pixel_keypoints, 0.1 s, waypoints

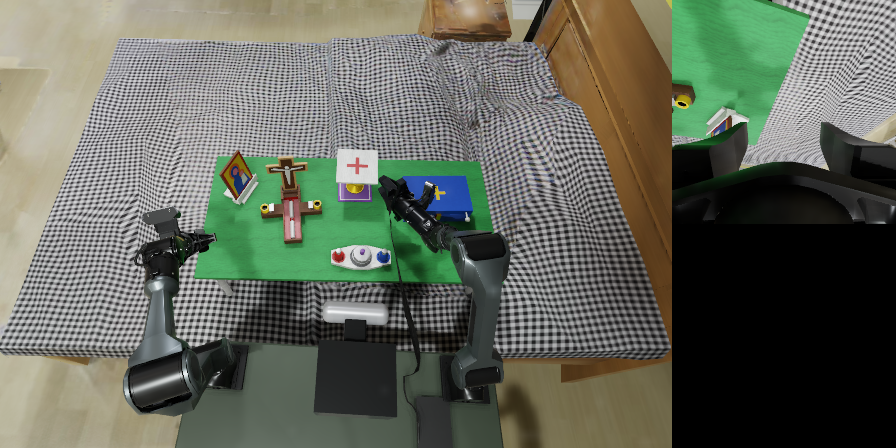R 133 -117 1137, -56 -66 51, -6 -58 -81, 36. L -372 48 975, -18 -5 98, -96 25 -16, 65. Camera 1347, 2 -47 -88

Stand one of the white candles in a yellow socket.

R576486499548457503549436497 L341538499332536498370522500
